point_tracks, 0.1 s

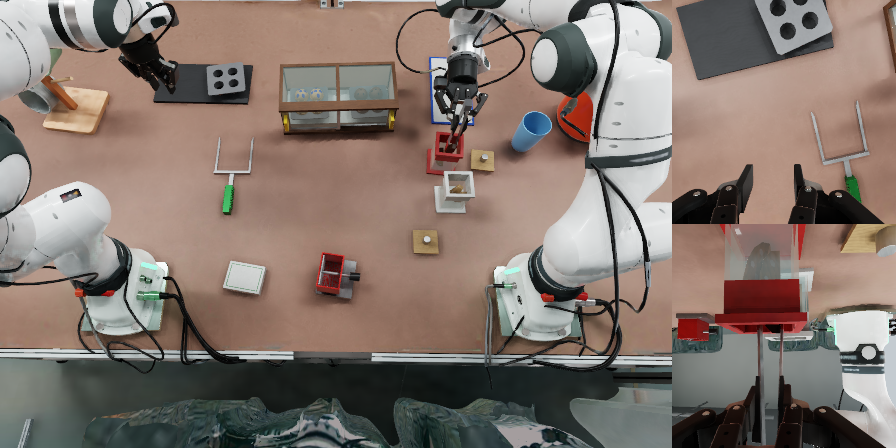R 317 -254 1018, -10 99 -12, 99 10 -4, 27. L -428 -340 981, 0 35 93, 96 24 -10, 41. Camera 1034, -1 -36 -93
0: (461.8, 81.4, 1.032)
1: (449.7, 124.5, 1.019)
2: (468.0, 126.1, 1.017)
10: (141.0, 50.0, 0.868)
11: (174.8, 89.6, 0.978)
12: (152.2, 84.5, 0.984)

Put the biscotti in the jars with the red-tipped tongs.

0: (460.0, 83.3, 1.043)
1: (448.1, 126.1, 1.030)
2: (465.4, 127.7, 1.028)
10: (141.0, 50.0, 0.868)
11: (174.6, 89.6, 0.978)
12: (152.3, 84.5, 0.983)
